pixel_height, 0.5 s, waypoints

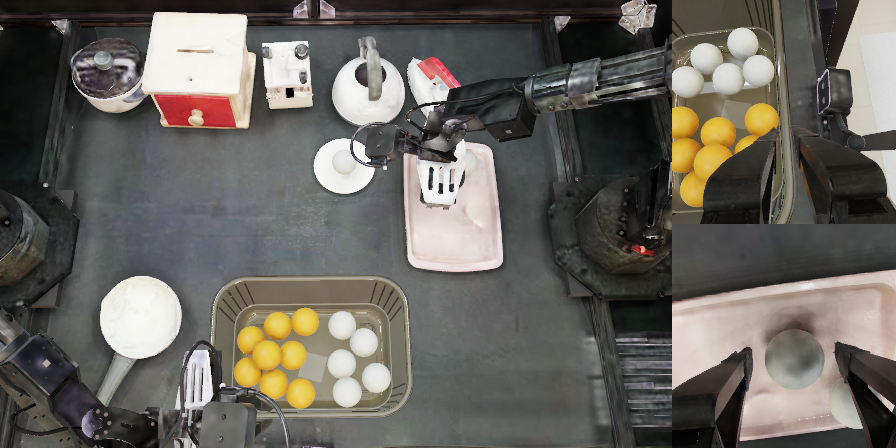R 167 842 386, 1 100 -1, 11 1 99, 56. L -77 741 34, 70 71 8, 2 9 -100, 7. Camera 867, 1 93 35, 100 -1 0

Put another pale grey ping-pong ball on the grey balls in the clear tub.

R432188072501503500455 L264415126500500500493
